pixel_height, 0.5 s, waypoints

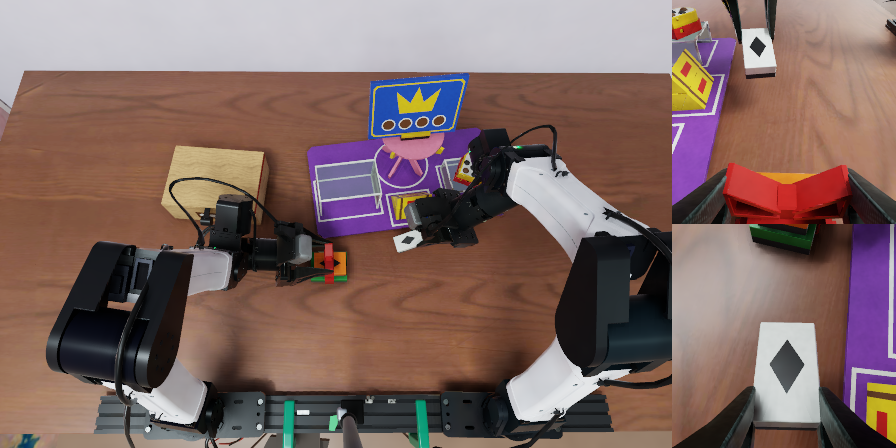R 163 699 238, -59 80 -14, -23 0 97, 29. L -12 710 199, 97 26 3, 3 0 -100, 50. Camera 793, 1 94 35, 100 -1 0

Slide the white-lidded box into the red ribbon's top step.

R386250089490495534471 L327258082498500501458
